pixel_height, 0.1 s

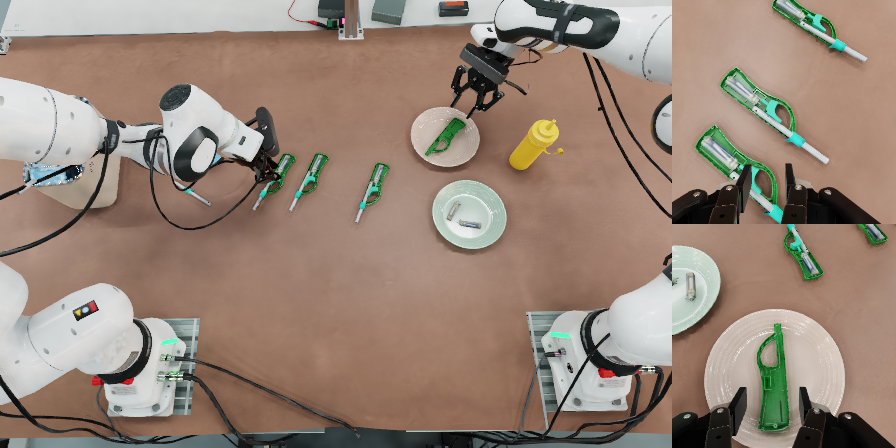R 324 941 652, -35 87 -36, -72 0 70, 51. L -181 951 474, 39 92 2, 25 -9 -96, 34. Camera 1050, -2 95 32, 100 2 0

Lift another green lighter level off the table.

R462109109500500500501 L290174106501482504500
